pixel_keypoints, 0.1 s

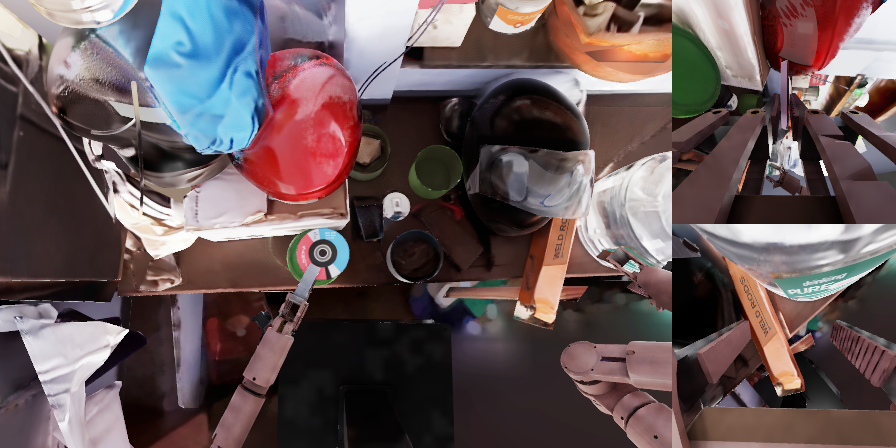R 547 89 806, 1 -17 99, 73 68 11, 81. L -42 87 710, 44 -87 24, -1 -27 -96, 10. Camera 947, 0 -15 -99

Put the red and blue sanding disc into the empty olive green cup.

R825597500 L465653513501560523500562509
